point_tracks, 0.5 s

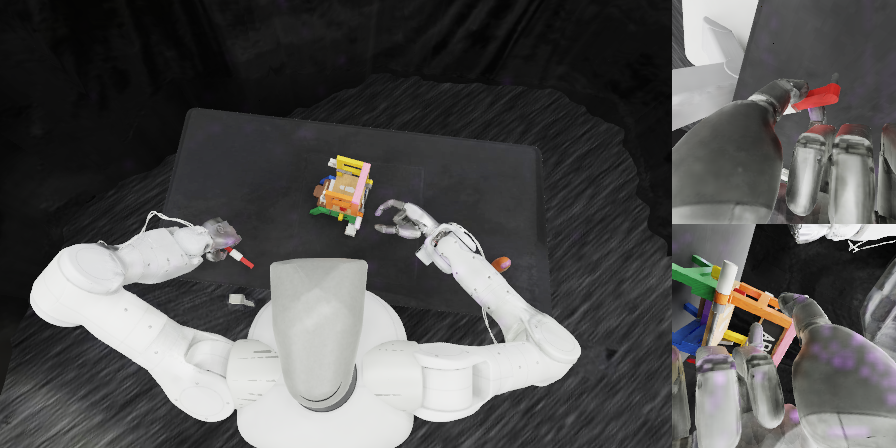R 120 -9 1168, -95 13 28, -6 81 -58, 32, tips -46 -75 199, -44 -115 199, -24 -78 98, -3 -82 92, 18 -87 80. L -317 75 1231, -14 34 93, 48 -80 37, 9, tips -40 84 192, -41 101 193, -25 75 101, -5 78 96, 15 80 86. Camera 1288, -1 -30 -96
0: (422.3, 215.0, 1.135)
1: (378.9, 213.2, 1.183)
2: (378.9, 228.3, 1.153)
3: (-0.046, -0.075, 0.199)
4: (-0.044, -0.115, 0.199)
5: (-0.024, -0.078, 0.098)
6: (-0.003, -0.082, 0.092)
7: (0.018, -0.087, 0.080)
10: (223.9, 236.7, 1.119)
11: (231.3, 245.6, 1.236)
12: (225.7, 253.6, 1.225)
13: (-0.040, 0.084, 0.192)
14: (-0.041, 0.101, 0.193)
15: (-0.025, 0.075, 0.101)
16: (-0.005, 0.078, 0.096)
17: (0.015, 0.080, 0.086)

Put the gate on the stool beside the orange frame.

0: (424.1, 213.7, 1.134)
1: (380.6, 214.7, 1.183)
2: (381.5, 229.7, 1.148)
3: (-0.046, -0.076, 0.199)
10: (233.3, 236.0, 1.112)
11: (238.8, 245.4, 1.228)
12: (234.7, 250.9, 1.221)
17: (0.015, 0.081, 0.086)
